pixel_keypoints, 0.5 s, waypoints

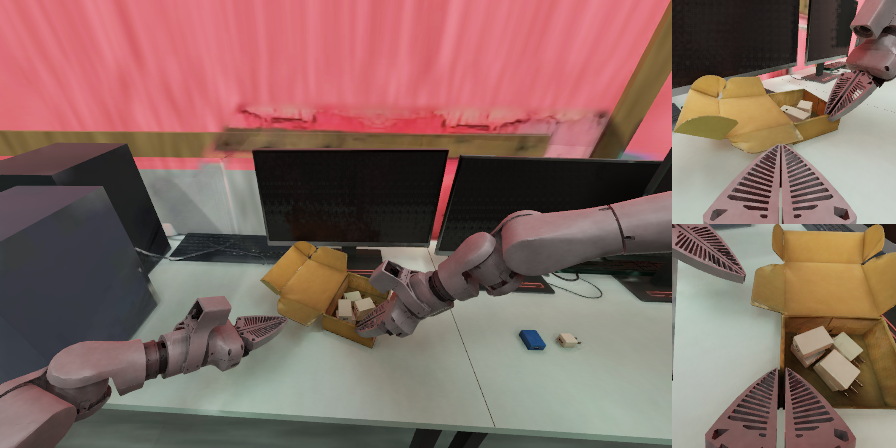R 59 248 639, -53 56 64, 41 -49 77, 6. L -124 226 621, 68 4 73, 65 41 -63, 0. Base. Camera 607, 1 -84 -54

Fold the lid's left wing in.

R559629499524661504527651495 L398684527450666523445658522 B500500500
